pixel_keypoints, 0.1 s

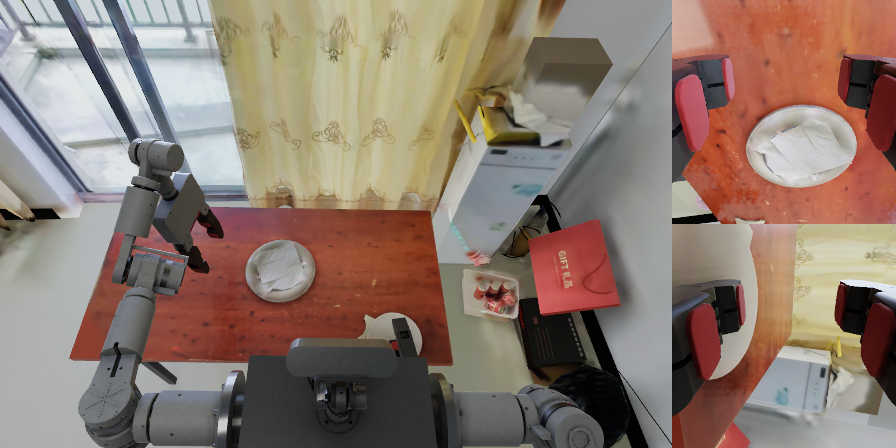R 186 336 1249, -14 -68 72, 0 -72 -69, 104. L -411 87 1339, 11 57 81, 24 -81 54, 106. Camera 1295, 2 -55 -83

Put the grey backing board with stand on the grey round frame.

R571722500559683503563648498 L360510501382517501366566501
